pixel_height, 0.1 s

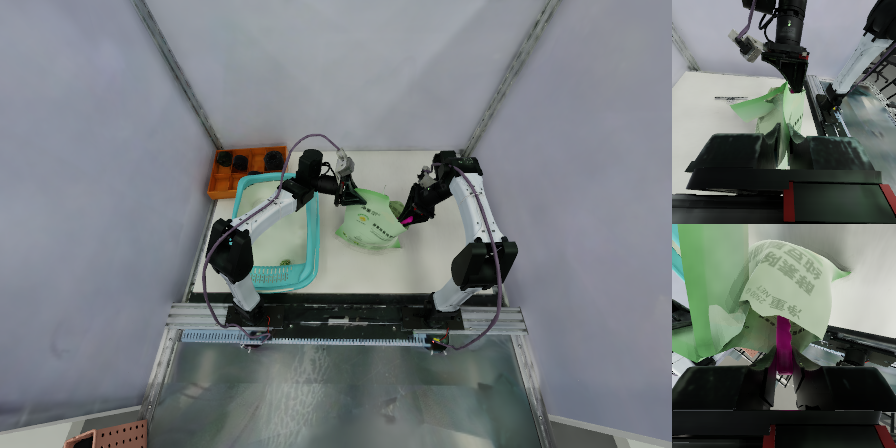R 194 732 420, -55 84 4, 80 54 -26, 20. L 65 690 473, 98 13 -13, -11 -16 -98, 10. Camera 970, -3 87 49, 100 3 0

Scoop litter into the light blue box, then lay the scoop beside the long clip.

R403220230467546509480 L364198278504498501490
